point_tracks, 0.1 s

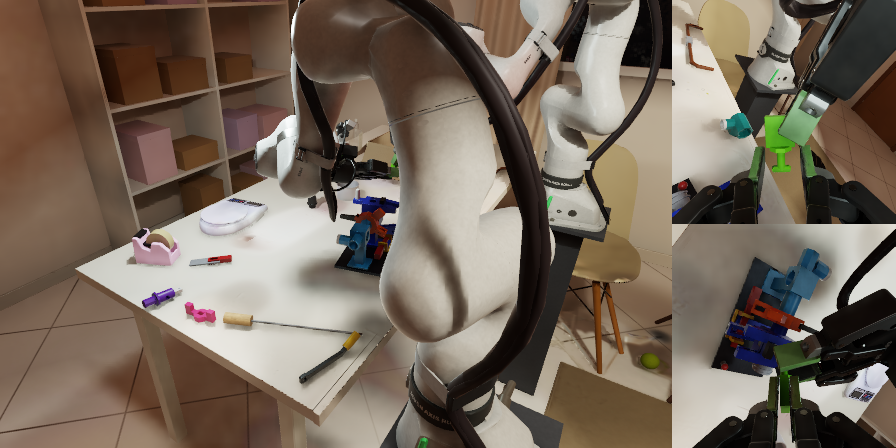R 158 -161 1086, -42 84 34, -89 -31 -33, 8. L 139 -129 1091, 93 6 35, 35 -6 -93, 30. Camera 642, -1 -88 -48
0: (421.4, 116.9, 1.045)
1: (403.0, 162.6, 1.091)
2: (393.8, 158.7, 1.082)
10: (347.0, 168.4, 1.049)
11: (395.3, 171.8, 1.068)
12: (386.0, 175.1, 1.115)

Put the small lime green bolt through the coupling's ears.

0: (421.1, 116.3, 1.044)
1: (401.1, 161.5, 1.088)
2: (394.4, 158.6, 1.081)
10: (345.8, 167.8, 1.050)
11: (394.1, 171.1, 1.068)
12: (385.0, 174.5, 1.115)
